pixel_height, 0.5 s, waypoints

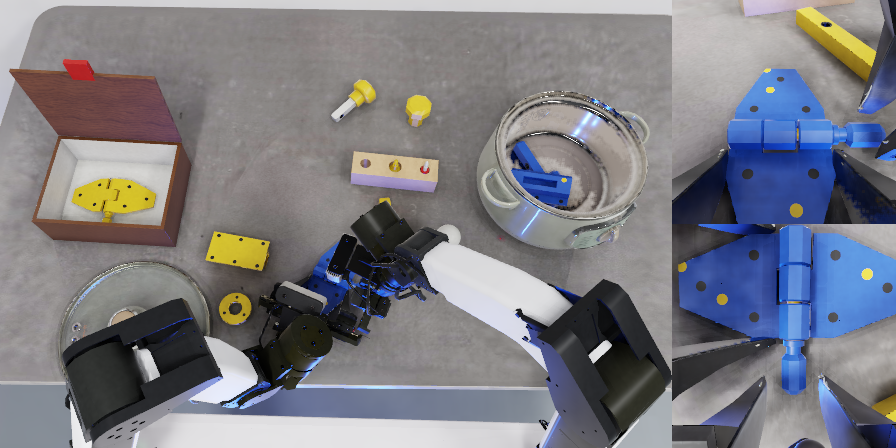R 59 862 272, -24 96 10, 39 0 92, 31. L -8 873 276, 34 50 80, 92 0 -39, 64. Camera 882, 1 91 41, 100 -1 0

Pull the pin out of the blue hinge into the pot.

R366290013500500500469 L326290008499501501459
